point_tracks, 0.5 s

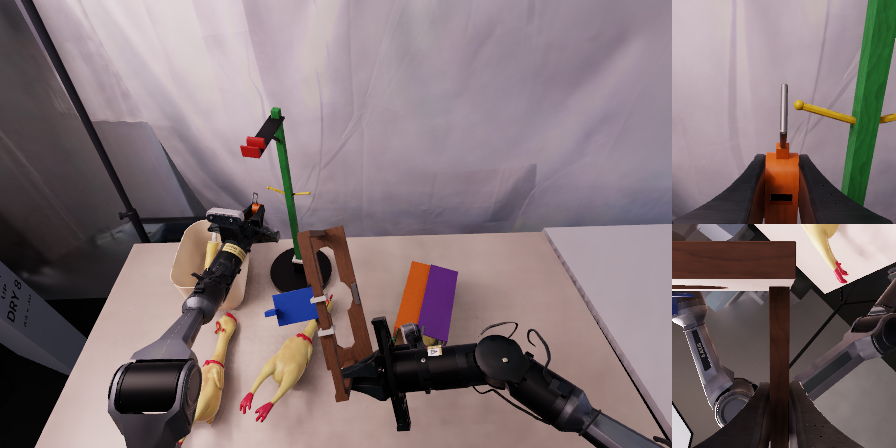R 18 238 547, -93 23 29, 23 97 -5, 9. L -191 -33 848, 24 -71 66, 97 14 -20, 18. Camera 894, -2 -70 -71
0: (425.3, 368.7, 0.512)
1: (345.7, 368.2, 0.548)
2: (350.0, 386.8, 0.546)
10: (235.2, 248.1, 0.768)
11: (263.7, 211.4, 0.844)
12: (249.2, 209.3, 0.851)

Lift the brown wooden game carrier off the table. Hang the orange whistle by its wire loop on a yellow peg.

0: (431.1, 368.1, 0.492)
1: (347.0, 365.1, 0.521)
2: (348.6, 379.3, 0.518)
10: (235.2, 248.1, 0.768)
11: (260.3, 210.9, 0.846)
12: (252.6, 209.8, 0.850)
